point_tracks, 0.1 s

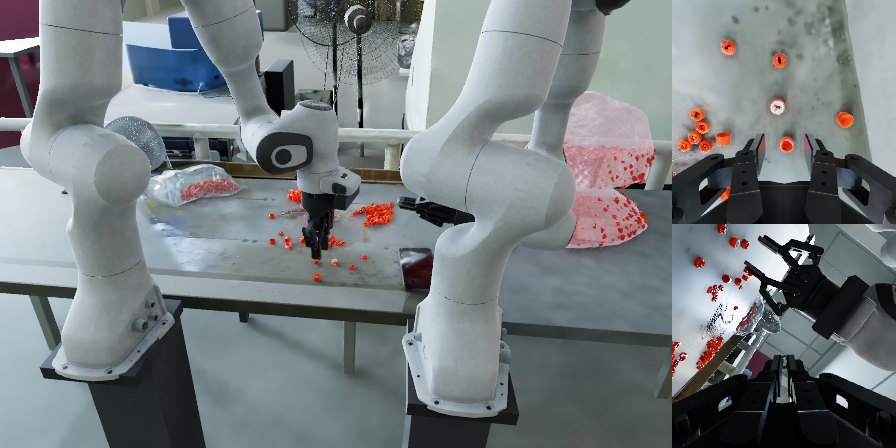R 159 -44 1112, -93 -19 33, -22 -44 -87, 6. L -36 53 1154, 1 87 49, -35 46 -81, 36. Camera 666, 0 -87 -50
0: (463.6, 214.1, 1.073)
1: (409.0, 206.6, 1.123)
2: (407.9, 201.0, 1.100)
10: (318.8, 200.3, 1.095)
11: (315.4, 253.7, 1.131)
12: (324.7, 241.4, 1.177)

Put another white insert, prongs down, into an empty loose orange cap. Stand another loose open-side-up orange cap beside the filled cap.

0: (463.6, 214.1, 1.073)
1: (408.8, 205.9, 1.120)
2: (408.0, 201.6, 1.103)
10: (317.5, 179.1, 1.090)
11: (319.0, 235.5, 1.110)
12: (326.6, 225.6, 1.159)
